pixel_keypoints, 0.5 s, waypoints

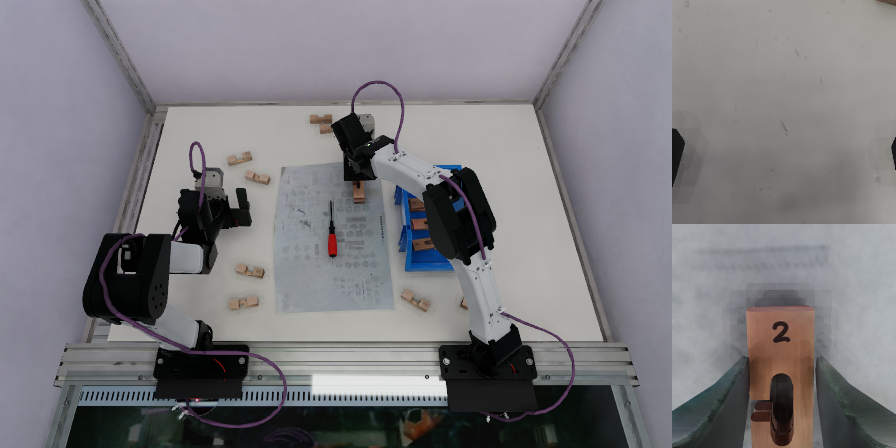R 58 -133 1104, 0 -16 99, 100 -3 0, 28. L -268 -52 1060, 7 -63 78, 100 2 -8, 87. Camera 948, -2 -48 -88

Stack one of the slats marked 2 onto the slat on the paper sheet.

R526426496510425496535423496 L381515500
